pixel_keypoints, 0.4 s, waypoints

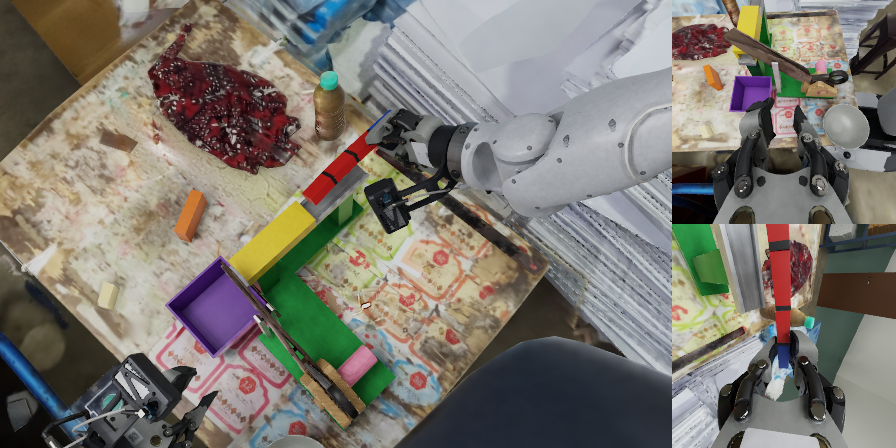R 59 -123 916, -67 -22 71, -42 -67 -61, 15. L -166 201 799, 57 -42 70, 73 65 -21, 24. Camera 998, 0 -32 -95

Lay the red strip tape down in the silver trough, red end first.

R618425541547386508544373514 L285843500378767499350726500
